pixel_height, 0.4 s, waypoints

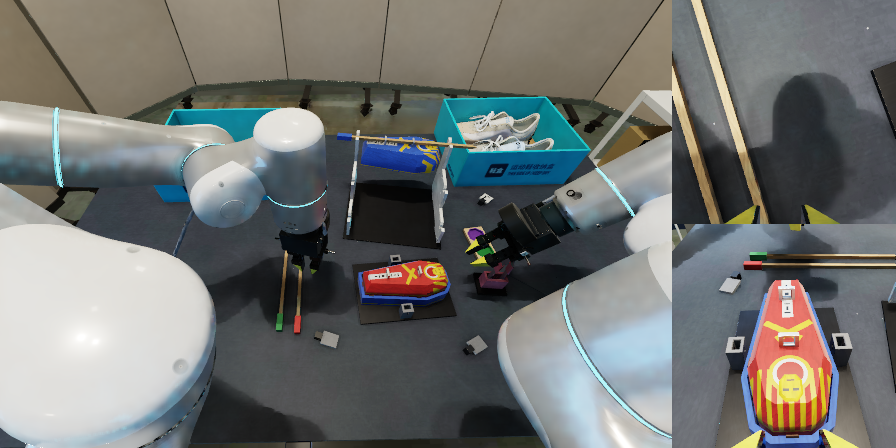R 313 599 370, -69 72 -6, -8 1 100, 29. L -67 631 356, 0 100 2, 96 1 -27, 23. Camera 736, 0 79 61, 100 0 0

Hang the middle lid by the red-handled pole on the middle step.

R474256138500500500501 L295321059497465500499
